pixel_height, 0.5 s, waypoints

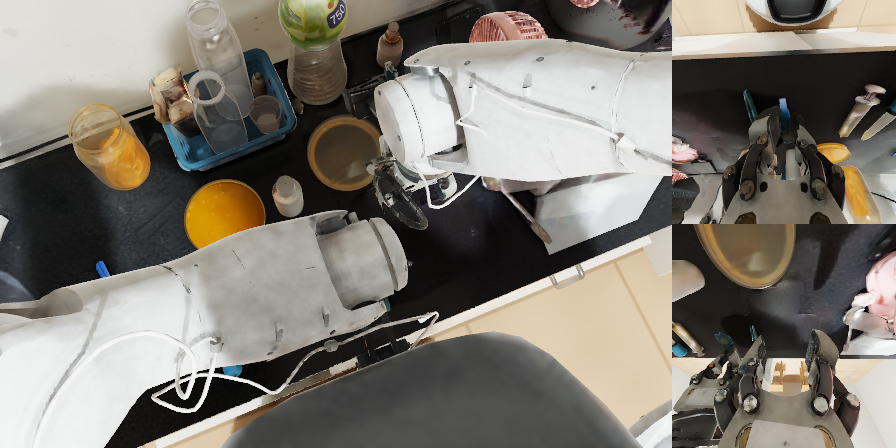R 97 801 250, 0 100 0, 93 -1 38, 60. L 10 850 113, 0 100 0, -93 0 -37, 10. Camera 887, 0 97 25, 100 0 0

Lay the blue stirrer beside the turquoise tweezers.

R411190086500500500501 L341299034500504501490
